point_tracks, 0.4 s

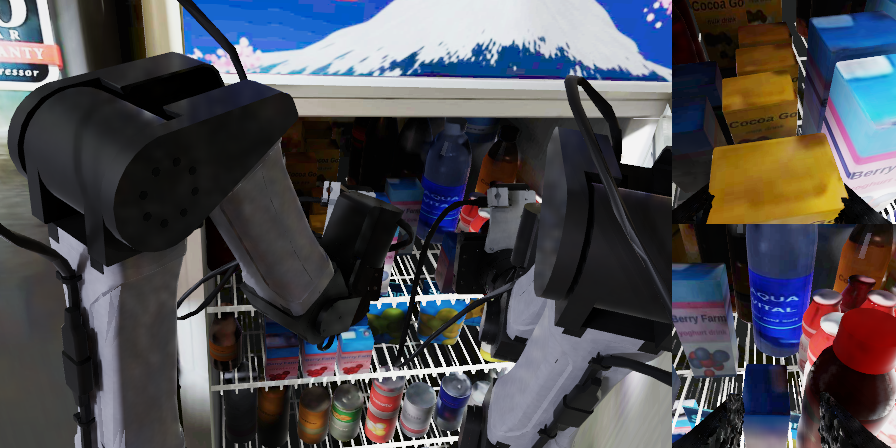R 182 23 762, -9 -34 94, 99 0 10, 38. L 1 36 755, -3 -19 98, 99 11 5, 44. Camera 529, 8 -83 -55
0: (511.0, 281.0, 0.649)
1: (454.5, 241.5, 0.759)
2: (498.2, 241.4, 0.765)
10: (339.6, 278.5, 0.637)
11: (361.3, 255.0, 0.757)
12: (311.9, 249.5, 0.753)

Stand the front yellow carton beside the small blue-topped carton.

0: (550.3, 288.3, 0.604)
1: (479.9, 262.6, 0.718)
2: (530.7, 264.4, 0.725)
10: (364.6, 294.8, 0.605)
11: (377.1, 263.2, 0.724)
12: (330.7, 260.2, 0.720)
